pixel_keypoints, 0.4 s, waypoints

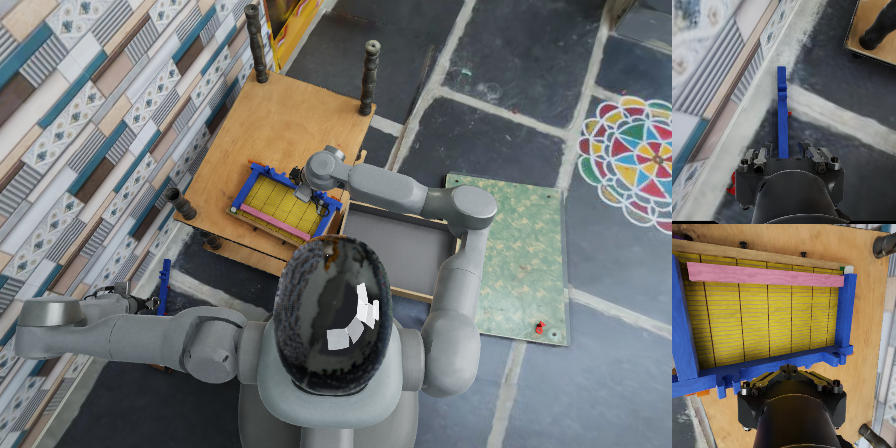R -124 -124 1246, -33 2 95, -81 -52 -27, 0. L -651 276 1428, -2 11 99, 100 -3 2, 42. Camera 1533, 2 -36 -93

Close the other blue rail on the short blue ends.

R470435502463445502458439502 L307628521332623520312623519
